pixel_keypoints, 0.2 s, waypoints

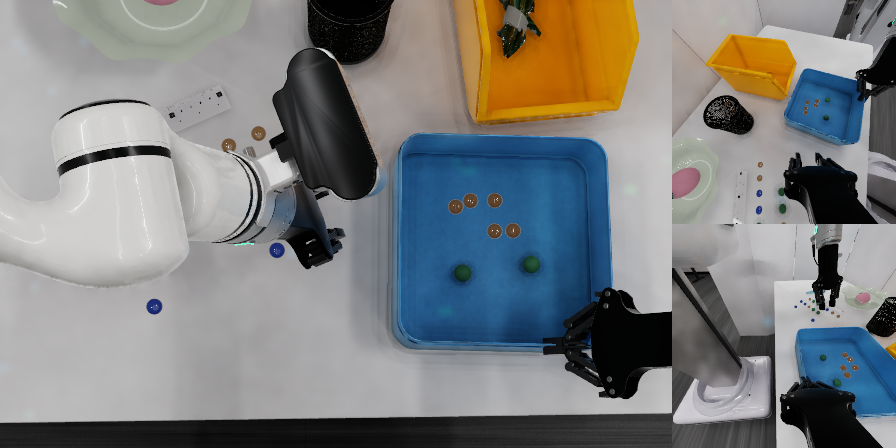R 192 107 801, -69 14 71, 2 -98 21, 3. L -12 -8 774, 30 4 95, 36 92 -15, 27. Camera 850, 3 -22 -98

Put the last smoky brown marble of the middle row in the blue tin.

R848672500719698501718667499 L359467509419525511401458511
